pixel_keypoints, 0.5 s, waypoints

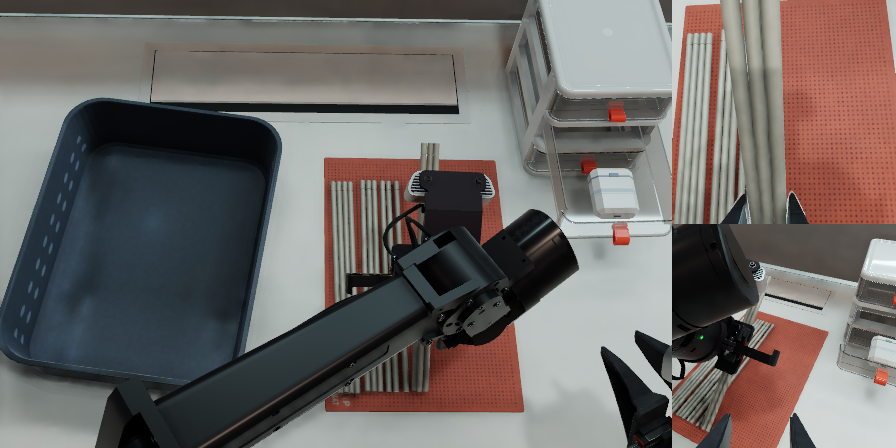R 229 102 691, -43 -59 68, 90 -35 26, 27. L 89 43 870, -9 -13 99, 100 2 9, 18. Camera 861, 5 -49 -87

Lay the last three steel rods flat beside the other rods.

R885867499767714499821676500 L611600541597564535577563537
